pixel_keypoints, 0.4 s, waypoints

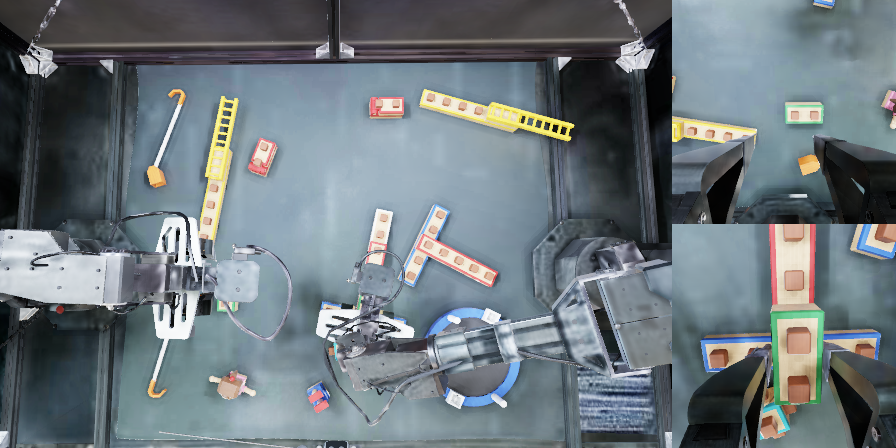R 52 156 785, 9 -14 99, 98 20 -6, 31. L -184 76 646, 17 11 98, -1 99 -11, 43. Camera 853, -1 -11 -99

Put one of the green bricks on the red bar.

R527669527525631523535635524 L330579500374613500376543500
